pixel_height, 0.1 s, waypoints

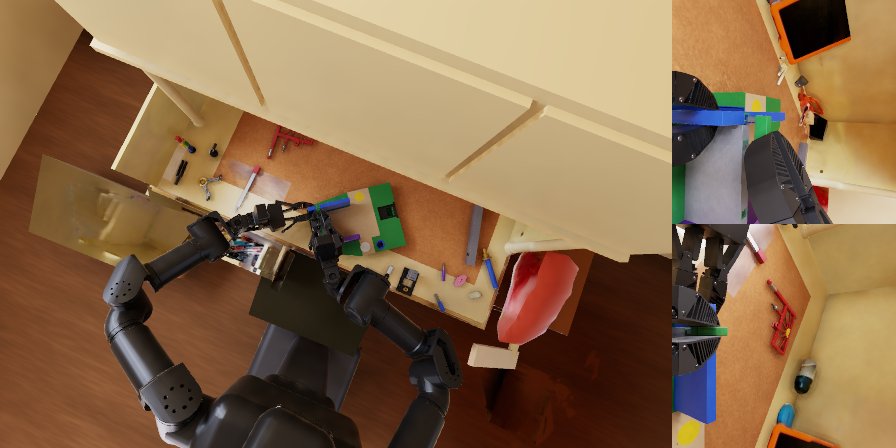R -46 996 145, -21 46 86, 97 0 24, 9. L -74 1058 167, 94 26 23, 24 0 -97, 12. Camera 1126, 0 99 12, 100 0 0

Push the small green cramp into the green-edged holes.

R320215128499500499491 L312210069499500500488
